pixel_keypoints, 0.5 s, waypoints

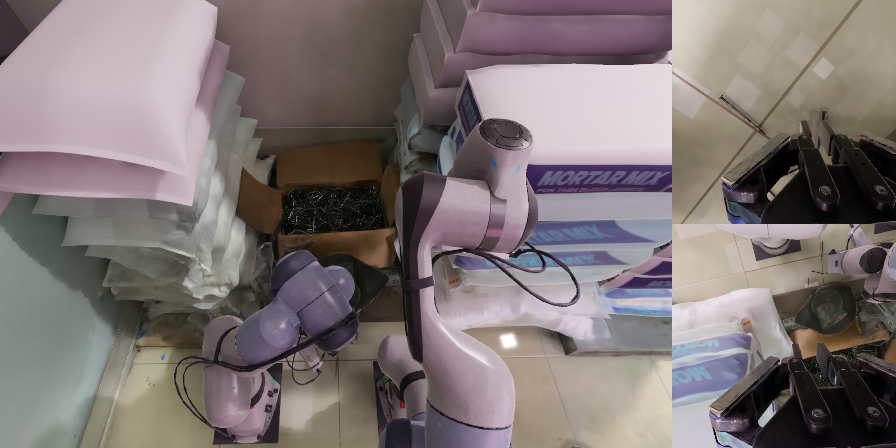R 223 38 764, 0 46 89, -99 -13 7, 24. L -46 454 1302, -3 55 84, -64 -65 40, 18. Camera 1379, 2 -54 -84

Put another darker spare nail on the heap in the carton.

R617486500613528500590524500 L489661519485666520492682516
